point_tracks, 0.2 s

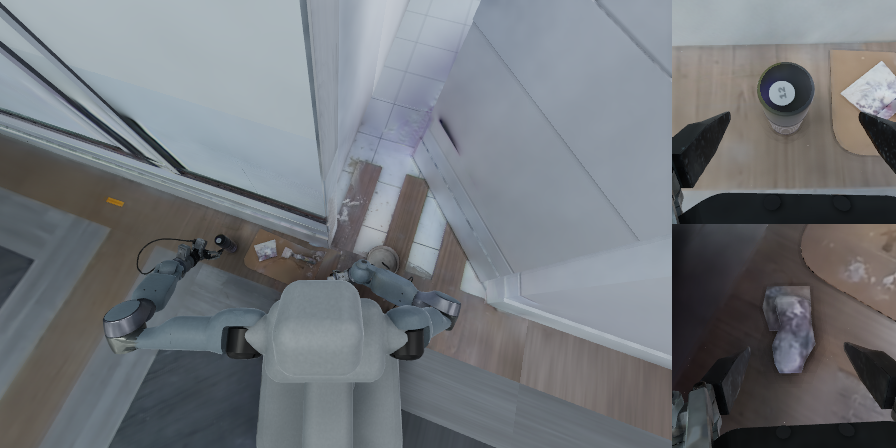R -24 315 1452, -45 37 81, -20 -93 31, 82. L -596 104 1396, 23 -29 93, 94 33 -12, 101. Camera 1549, -1 -32 -95
0: (342.4, 280.4, 1.354)
1: (333.4, 295.1, 1.436)
2: (329.4, 275.5, 1.467)
10: (199.0, 254.7, 1.285)
11: (226.3, 249.3, 1.389)
12: (204.7, 241.0, 1.404)

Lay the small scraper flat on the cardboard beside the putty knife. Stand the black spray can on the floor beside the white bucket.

0: (342.4, 280.4, 1.354)
1: (333.3, 295.3, 1.436)
2: (329.4, 275.5, 1.467)
10: (197.2, 254.0, 1.285)
11: (224.6, 248.6, 1.389)
12: (202.9, 240.4, 1.404)
